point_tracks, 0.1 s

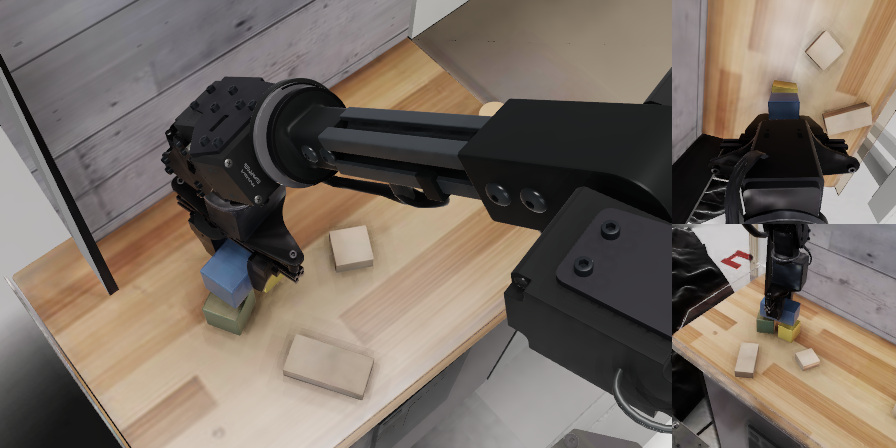R -64 22 558, -1 46 89, 81 52 -26, 28. Camera 568, 1 -46 -89
0: (223.7, 165.1, 0.452)
1: (215.9, 237.1, 0.565)
2: (270.4, 274.2, 0.552)

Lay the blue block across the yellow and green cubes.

0: (221.8, 172.1, 0.458)
1: (222.2, 247.6, 0.569)
2: (265.1, 275.0, 0.559)
